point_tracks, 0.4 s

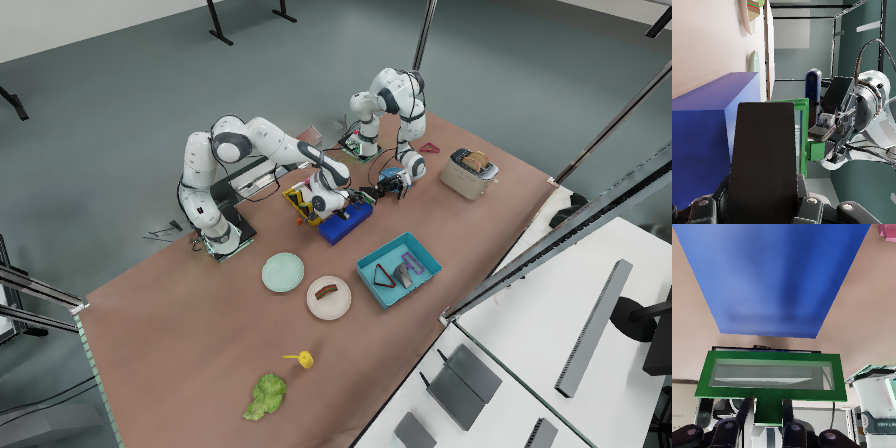R 127 -153 1354, 57 -20 80, -73 -57 37, 22. L 196 -167 1433, -85 43 -29, 1 -55 -83, 44. Camera 1204, 0 -55 -83
0: (348.4, 197.1, 1.259)
1: (363.9, 196.4, 1.346)
2: (357.7, 192.1, 1.362)
10: (389.7, 184.6, 1.468)
11: (372.9, 189.3, 1.406)
12: (371.5, 197.0, 1.460)

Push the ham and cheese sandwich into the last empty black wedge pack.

0: (348.9, 197.6, 1.262)
1: (362.8, 195.9, 1.354)
2: (359.8, 193.8, 1.362)
10: (389.3, 184.9, 1.469)
11: (372.0, 192.1, 1.424)
12: (371.5, 194.9, 1.444)
